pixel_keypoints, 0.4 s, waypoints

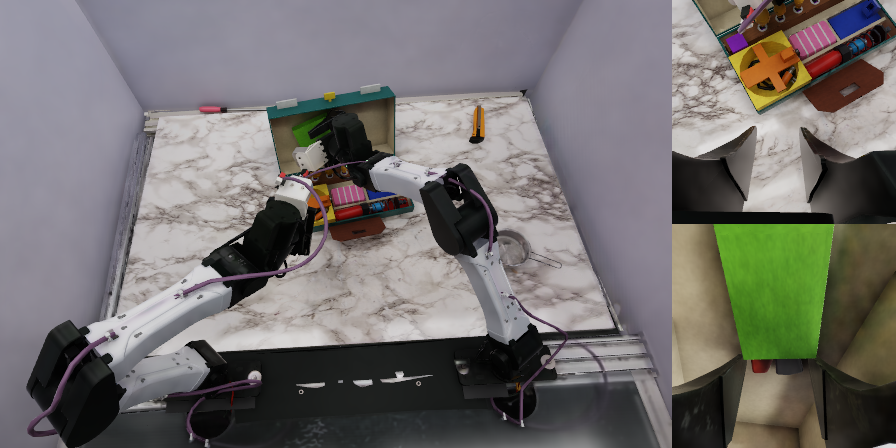R -2 -253 1035, -44 -51 74, -34 -67 -66, 62. L -80 5 844, 26 -48 84, 96 25 -15, 42. Camera 890, -2 -48 -88

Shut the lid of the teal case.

R533398443513394451510344448 L441550500475508501450499499
